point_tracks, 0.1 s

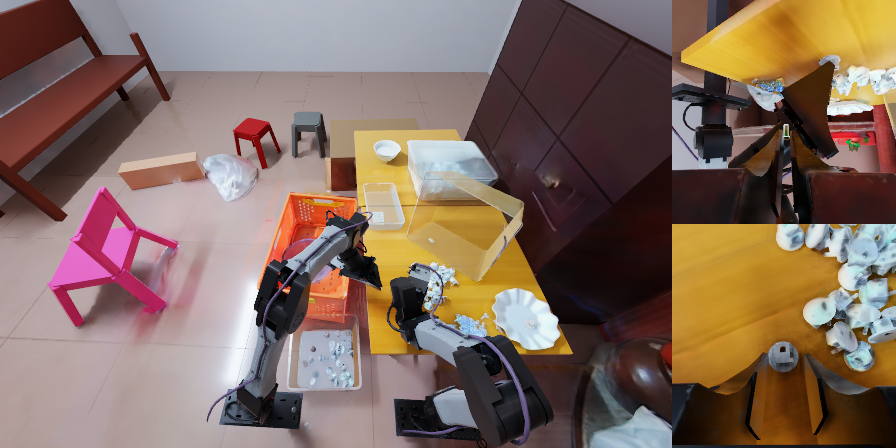R 235 238 886, 31 -24 92, 93 28 -24, 34. L 124 188 817, 45 73 51, 54 -68 50, 6. Camera 1371, -1 -63 -78
0: (404.5, 316.0, 0.775)
1: (399.1, 293.1, 0.892)
2: (415.3, 298.8, 0.880)
10: (360.8, 259.3, 0.756)
11: (378.6, 282.2, 0.823)
12: (374.6, 289.1, 0.810)

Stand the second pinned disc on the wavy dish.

0: (404.5, 316.2, 0.777)
1: (398.5, 293.6, 0.895)
2: (414.8, 299.0, 0.882)
10: (360.8, 259.3, 0.756)
11: (378.2, 283.0, 0.822)
12: (375.1, 288.2, 0.812)
